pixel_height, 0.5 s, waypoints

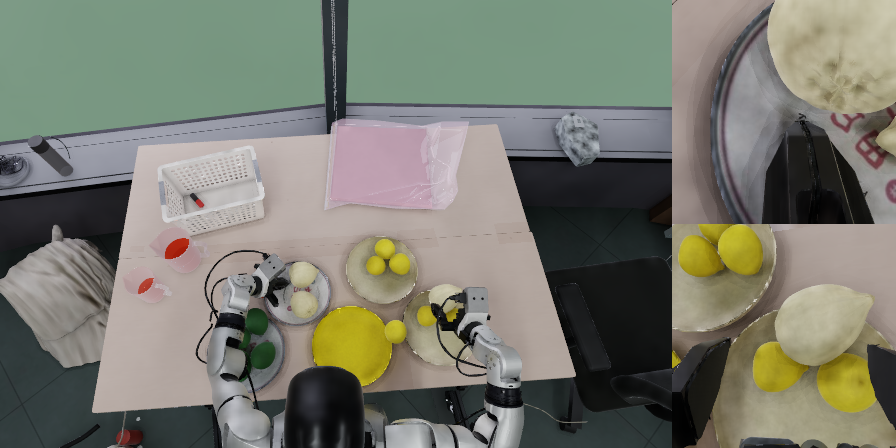R 264 978 266, -20 69 69, 97 24 4, 81. L -146 1081 359, 57 75 32, 63 -15 -76, 0. Camera 1097, -1 90 44, 100 1 0

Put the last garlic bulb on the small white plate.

R444299056496507501501 L284287002495498502500
